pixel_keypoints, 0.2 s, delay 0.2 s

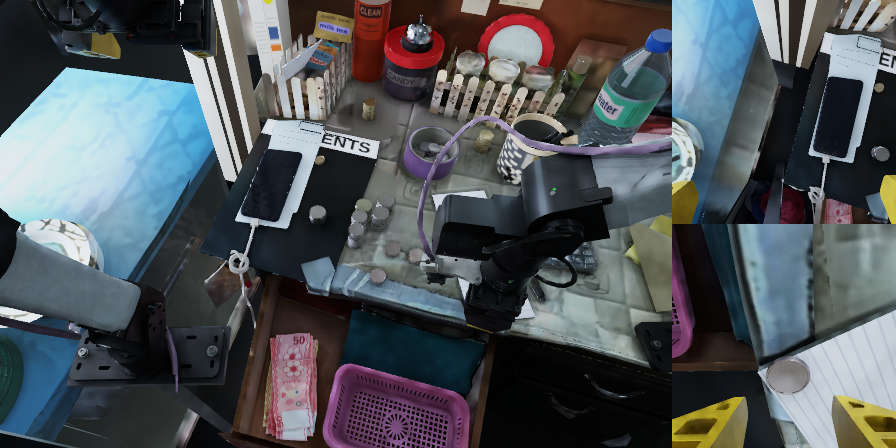R 210 111 596, -1 56 83, 34 -78 52, 43. L -212 -207 490, -4 12 99, 100 -2 4, 94. Camera 598, 1 -56 -83

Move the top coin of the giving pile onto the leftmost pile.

R671564525640653519647592522 L270137500
